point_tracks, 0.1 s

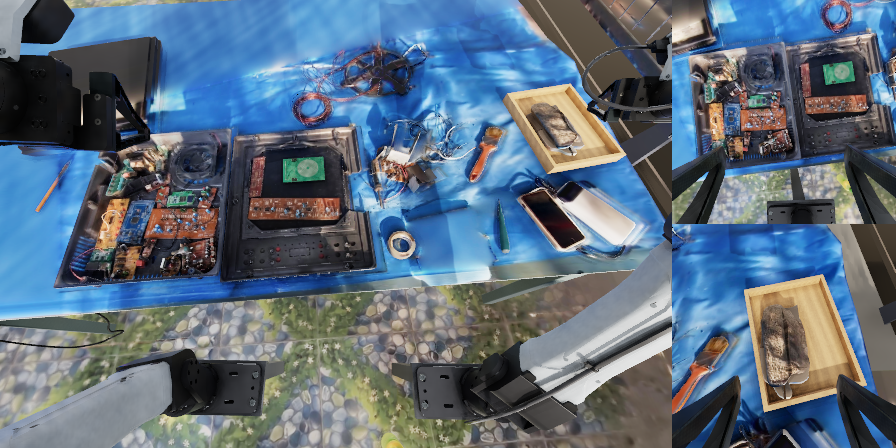R 531 -225 527, 3 -30 95, 100 1 -3, 78. L -264 -103 302, 2 -6 100, 100 4 -2, 98. Camera 541, -1 -42 -91
0: (691.7, 96.3, 0.413)
1: (589.8, 105.2, 0.529)
2: (642.8, 105.3, 0.526)
10: (-70.0, 78.2, 0.183)
11: (146.7, 131.1, 0.301)
12: (39.8, 127.6, 0.304)

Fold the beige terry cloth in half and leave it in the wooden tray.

done
